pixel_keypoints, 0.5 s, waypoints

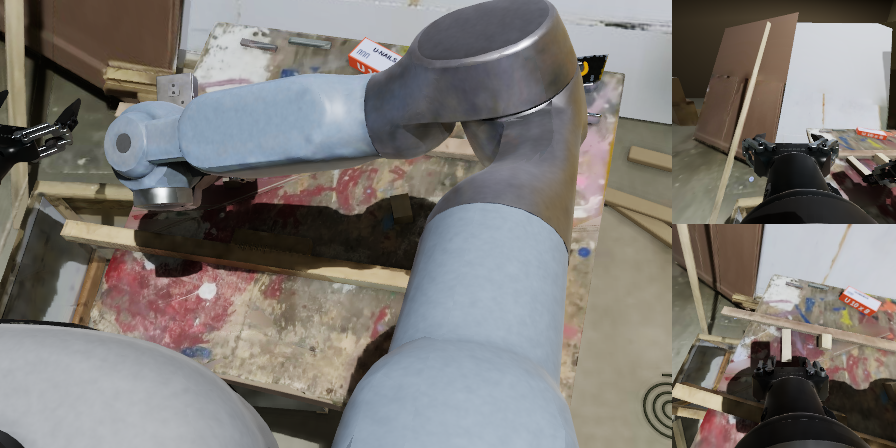R -146 -69 1001, 10 3 99, 99 -7 -10, 53. L -383 -169 933, 22 -71 67, 97 14 -18, 103. Camera 850, -12 -46 -88

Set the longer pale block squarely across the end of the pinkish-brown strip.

R373414503369431502423425502 L161396500
